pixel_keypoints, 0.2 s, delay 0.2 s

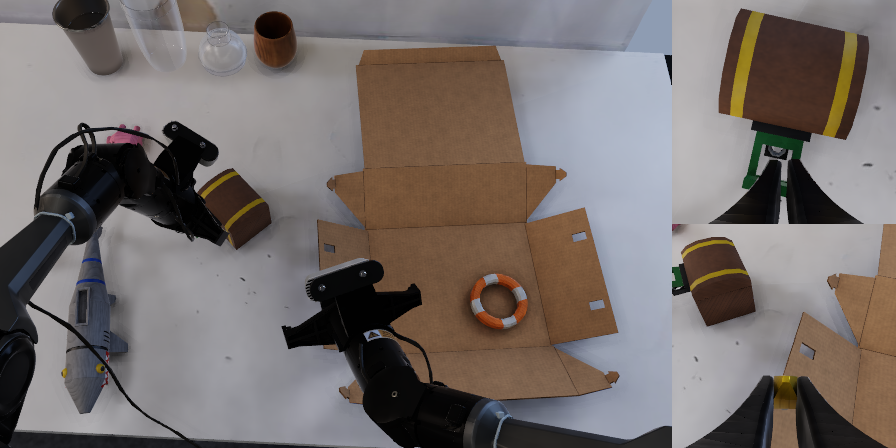R -1 74 759, -28 -44 85, 94 -28 17, 11. L -195 -13 844, 17 20 97, 81 54 -25, 4. Camera 857, 2 -44 -90

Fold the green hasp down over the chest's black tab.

R531674500492591501507584499 L307491544356520537346508536
